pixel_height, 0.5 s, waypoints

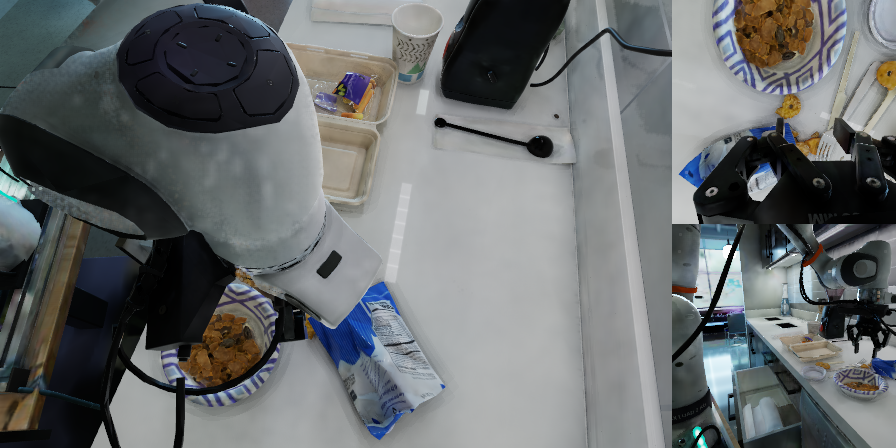R -54 453 134, 0 100 1, -14 -1 99, 55. Camera 539, -1 89 45, 100 1 0

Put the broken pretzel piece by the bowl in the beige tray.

R306324007499499500499
